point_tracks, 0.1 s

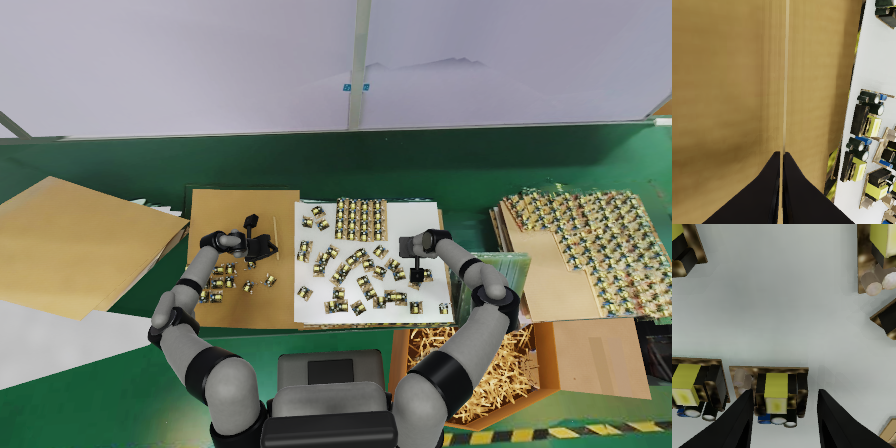R 251 86 1213, 1 16 99, -100 0 1, 34. L -205 86 1206, 57 11 81, 80 -31 -52, 2. Camera 1163, 1 -40 -91
0: (417.9, 245.9, 1.095)
1: (418.3, 249.5, 1.213)
2: (402.3, 249.5, 1.213)
10: (247.3, 247.5, 1.108)
11: (277.2, 248.6, 1.200)
12: (272.6, 250.4, 1.211)

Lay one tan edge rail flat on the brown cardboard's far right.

0: (415.8, 240.4, 1.069)
1: (417.0, 244.8, 1.187)
2: (399.9, 244.7, 1.188)
10: (248.7, 249.3, 1.121)
11: (278.4, 250.7, 1.213)
12: (274.2, 252.4, 1.223)
